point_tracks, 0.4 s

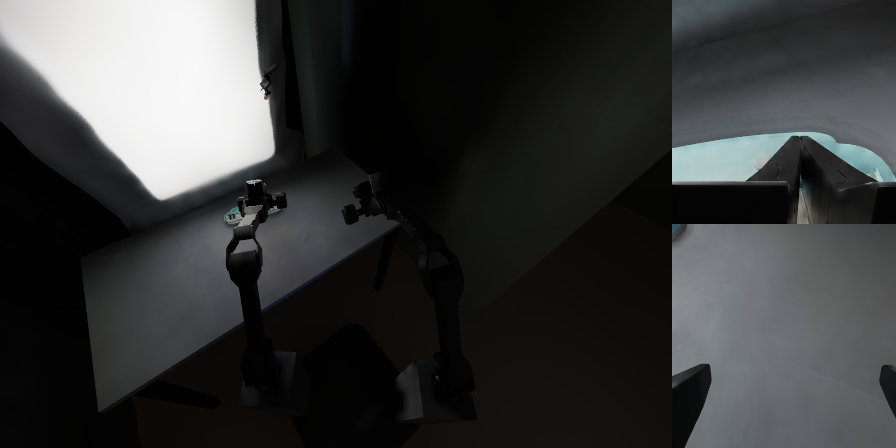R 74 -56 976, -45 2 89, 82 -37 43, 86. L -299 -105 1111, -12 -31 94, 99 -12 8, 0. Camera 863, -1 -62 -78
0: (375.0, 206.3, 0.869)
1: (344.5, 214.0, 0.953)
2: (367.1, 204.0, 0.998)
10: (261.0, 206.0, 0.997)
11: (267.7, 198.8, 1.111)
12: (262.9, 199.4, 1.110)

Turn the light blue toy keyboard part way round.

0: (375.6, 206.1, 0.869)
1: (345.1, 213.7, 0.954)
2: (367.8, 203.8, 0.999)
10: (261.6, 201.8, 1.015)
11: (267.9, 194.8, 1.129)
12: (263.2, 195.3, 1.127)
